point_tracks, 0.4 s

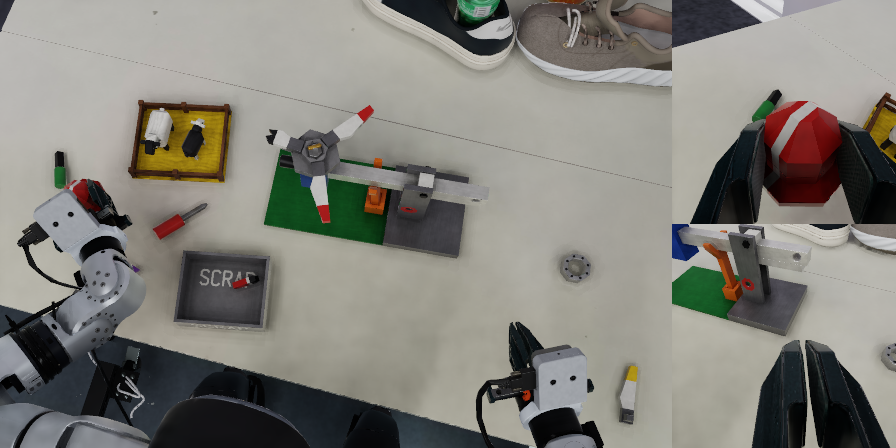R 205 122 797, -19 -77 61, 98 -18 7, 3. L -330 -38 904, -47 -68 57, 83 -56 2, 36. Camera 947, 0 -29 -96
0: (557.7, 433.1, 0.723)
1: (507.6, 334.0, 0.796)
2: (527.5, 330.1, 0.798)
10: (104.6, 260.5, 0.836)
11: (96.6, 182.3, 0.905)
12: (59.9, 206.5, 0.904)

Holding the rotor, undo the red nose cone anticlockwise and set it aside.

0: (557.7, 433.2, 0.723)
1: (507.9, 334.1, 0.796)
2: (527.3, 330.2, 0.798)
10: (84.5, 275.1, 0.857)
11: (60.7, 205.8, 0.924)
12: (32.9, 227.8, 0.918)
